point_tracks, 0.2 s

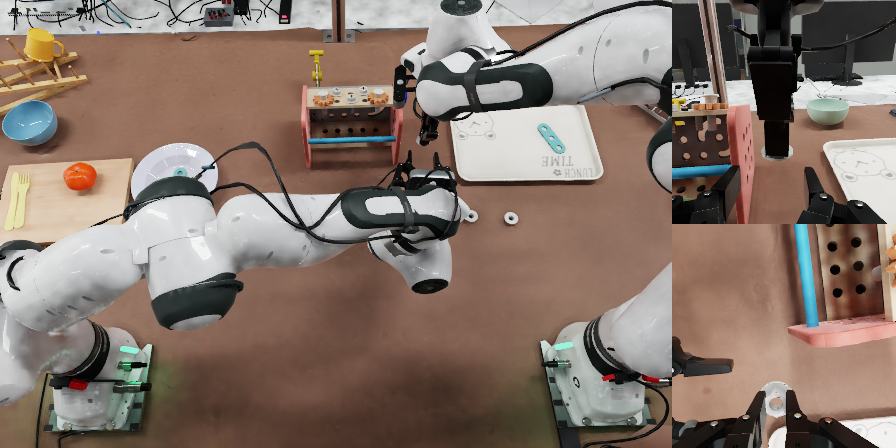R 208 -206 1090, -1 46 89, 8 -89 46, 20. L 201 -156 1083, 8 -78 62, 100 8 -3, 55. Camera 1049, -2 -44 -90
0: (435.1, 100.6, 0.983)
1: (424.9, 142.9, 1.081)
2: (424.7, 129.4, 1.099)
10: (424.4, 195.3, 1.009)
11: (438.7, 158.3, 1.082)
12: (406.2, 155.8, 1.085)

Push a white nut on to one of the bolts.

0: (435.2, 100.6, 0.983)
1: (424.9, 139.6, 1.085)
2: (424.8, 132.7, 1.095)
10: (424.4, 194.5, 1.012)
11: (438.7, 157.5, 1.085)
12: (406.0, 155.1, 1.087)
